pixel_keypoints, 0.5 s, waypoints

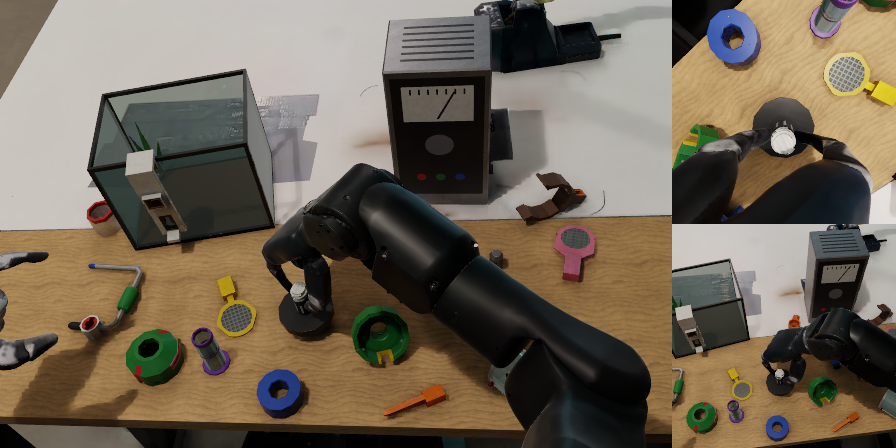R -40 86 806, -2 77 63, -71 -46 54, 18, tips -19 77 180, -21 124 188, -26 87 129, -44 91 126, -64 96 121. L -292 78 697, 95 -11 31, -24 -87 43, 79, tips 8 78 158, 8 178 161, 19 114 109, 36 109 105, 54 114 103. Camera 710, -14 -63 -76

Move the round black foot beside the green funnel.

R465494509471620515459607502t500500500i500500500
